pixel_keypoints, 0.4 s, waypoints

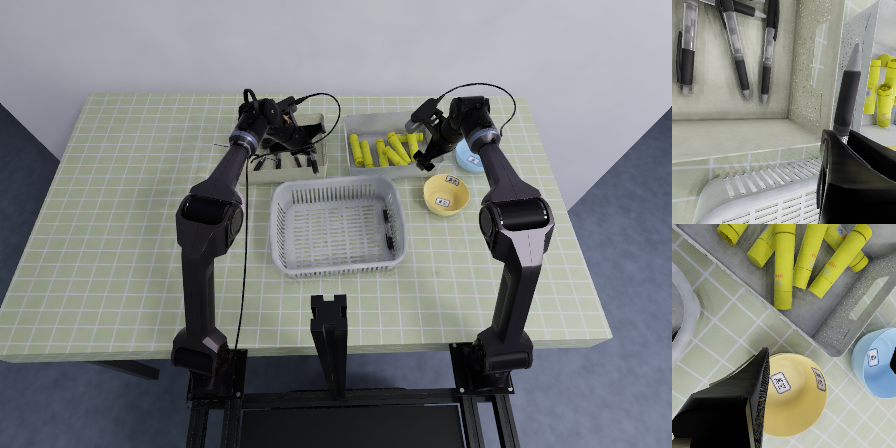R 249 -182 963, -3 18 98, 72 -68 14, 99. L -65 -191 982, 40 17 90, 88 -32 -34, 9. Camera 894, -2 -48 -87

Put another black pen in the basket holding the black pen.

R613363500581418499615368501 L421342554454359544448363544
